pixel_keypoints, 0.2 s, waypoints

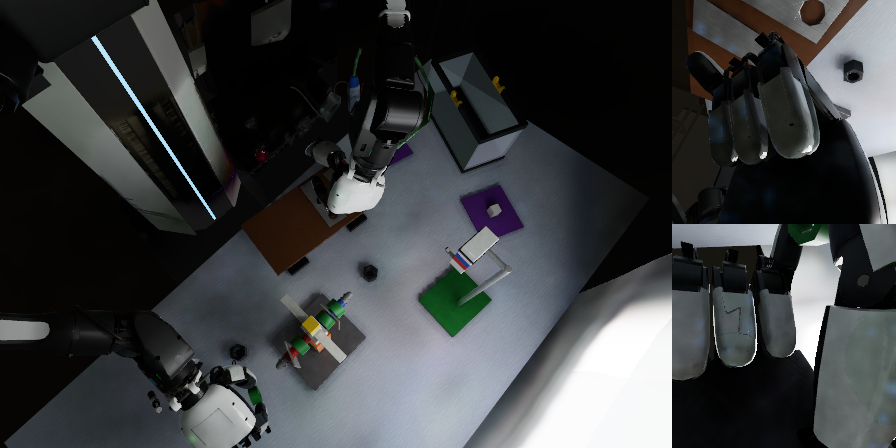R -138 293 731, 66 -8 75, -42 -86 28, 27, tips 39 94 67, 40 42 72, 23 74 8, 39 72 -5, 53 72 -17. L -38 -107 791, -87 -19 46, 10 84 53, 42, tips 29 -106 73, 31 -38 76, 19 -74 9, 32 -73 -5, 47 -73 -20. Camera 857, 0 -36 -93

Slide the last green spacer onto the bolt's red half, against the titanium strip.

R353822423423767440416750429i500500500 L538427500482438502478388498t500501500i500499500
